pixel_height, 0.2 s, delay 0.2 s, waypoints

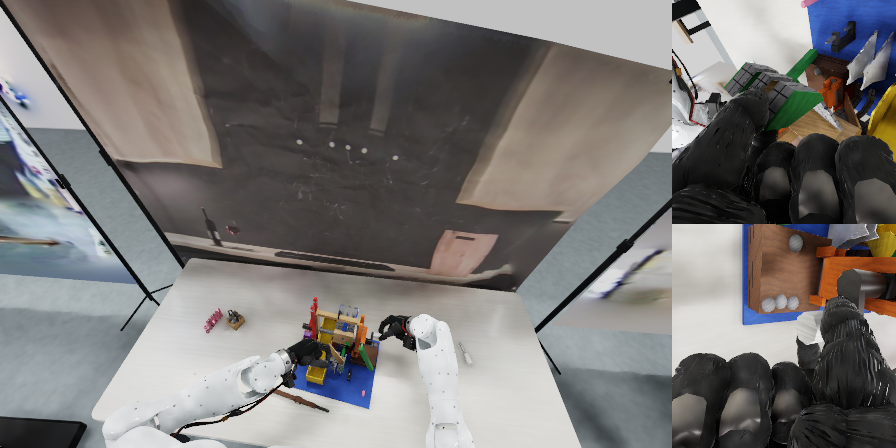R 180 1137 542, -89 42 -18, -20 -72 -67, 15, tips 0 -126 181, -6 -160 180, -4 -125 121, 9 -127 111, 20 -126 101. L -6 1054 412, 93 20 -30, 21 37 91, 0, tips 12 134 178, 3 155 177, 1 125 124, 13 124 111, 23 124 101. Camera 1274, 1 71 71, 100 -1 0

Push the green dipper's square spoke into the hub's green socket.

R380336136500499501485t500500500i499499501l500500500 L333363217499499497499t500500500i500500500m500500500l500500500
